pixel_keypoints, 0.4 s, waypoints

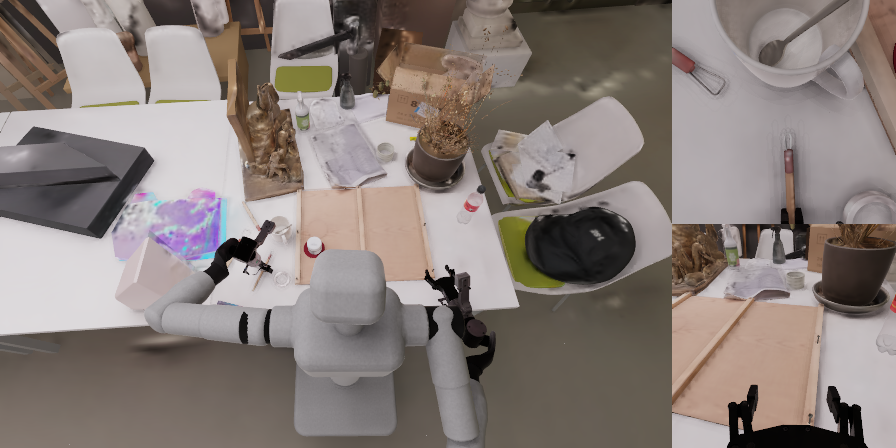R 369 172 1255, -24 -68 70, 97 -21 13, 71. L -299 184 1421, 6 36 93, 94 31 -18, 6. Camera 1357, -1 -47 -88

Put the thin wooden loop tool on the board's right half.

L428552467438565470434563469
